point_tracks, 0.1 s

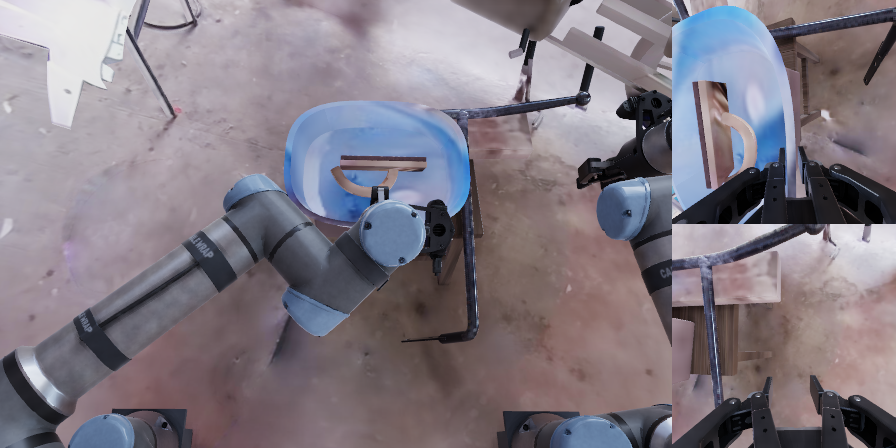R 477 -76 935, -15 22 96, 99 4 14, 46. L 72 4 889, 2 -2 100, -2 100 2, 18. Camera 1381, -1 -41 -91
0: (640.7, 160.6, 0.820)
1: (577.0, 181.9, 0.931)
2: (609.7, 183.7, 0.940)
10: (381.9, 228.0, 0.769)
11: (376.6, 236.8, 0.889)
12: (377.1, 215.3, 0.889)

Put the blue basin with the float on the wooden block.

0: (640.7, 160.5, 0.820)
1: (577.1, 181.9, 0.931)
2: (609.7, 183.6, 0.940)
10: (381.6, 228.4, 0.765)
11: (376.5, 245.5, 0.886)
12: (377.3, 208.0, 0.884)
